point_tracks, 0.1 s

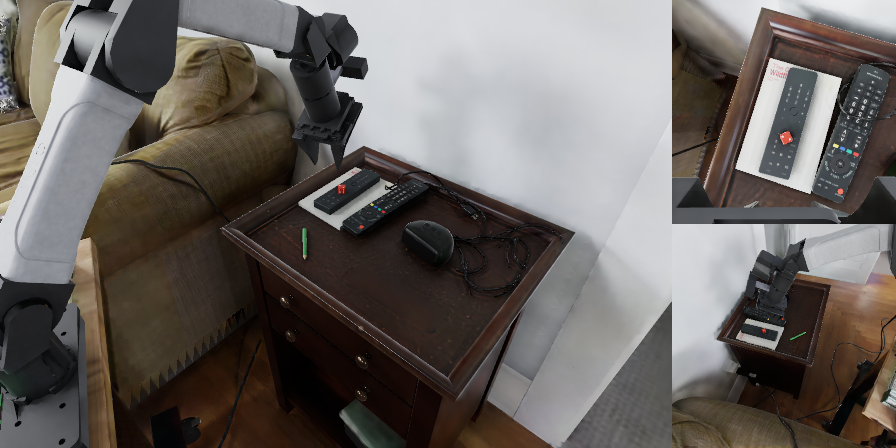R -18 -116 762, 21 45 87, 90 26 -36, 46. Camera 526, -2 -77 -64
0: (308.7, 118.0, 0.658)
1: (310.6, 157.9, 0.774)
2: (342.3, 165.3, 0.750)

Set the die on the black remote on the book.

done
